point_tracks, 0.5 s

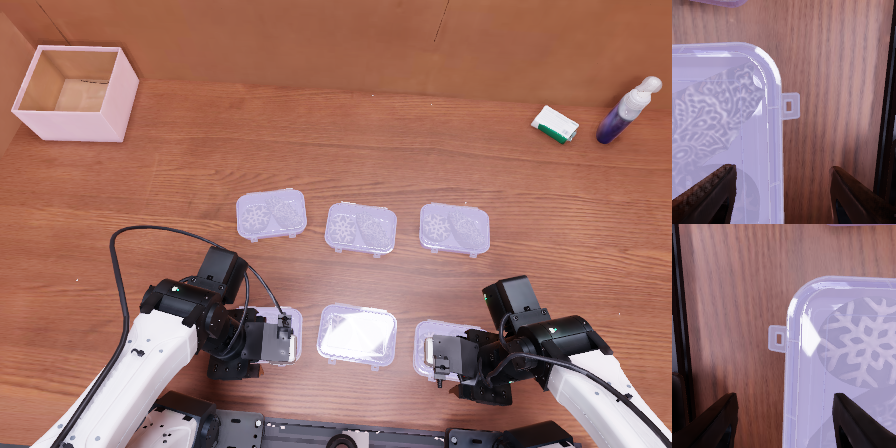R 199 250 693, -34 46 82, 9 -85 52, 45. L -130 220 698, 30 51 81, -3 85 -53, 45. Camera 803, 1 -41 -91
0: (505.1, 361.5, 0.594)
1: (457.7, 396.6, 0.676)
2: (455.4, 355.4, 0.709)
10: (220.2, 335.1, 0.602)
11: (255.1, 377.1, 0.681)
12: (260.2, 337.3, 0.716)

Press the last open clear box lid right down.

0: (500.4, 366.1, 0.607)
1: (454.0, 400.8, 0.688)
2: (452.1, 360.2, 0.722)
10: (222.7, 340.1, 0.617)
11: (257.1, 381.5, 0.695)
12: (261.7, 342.6, 0.730)
